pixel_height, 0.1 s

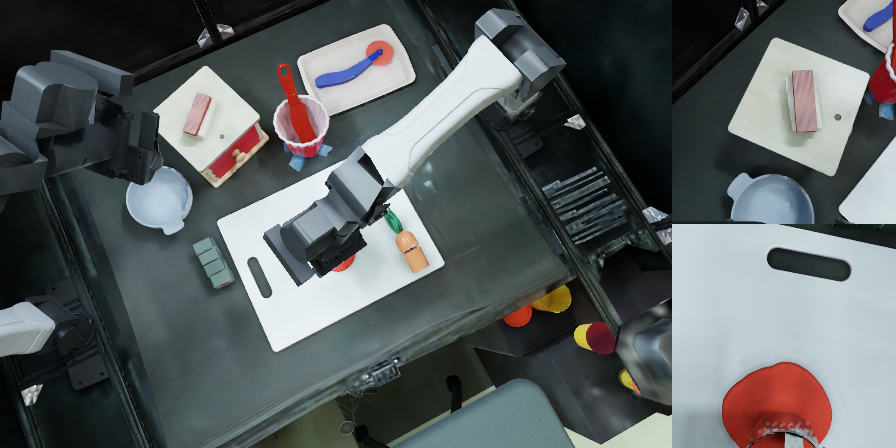R 2 778 139, -27 95 -17, -59 -3 80, 52. L -304 641 237, 19 83 52, 94 0 -35, 74. Camera 852, 0 98 20, 100 0 0

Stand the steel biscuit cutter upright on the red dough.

R332241049497498499459 L135156211500500500500
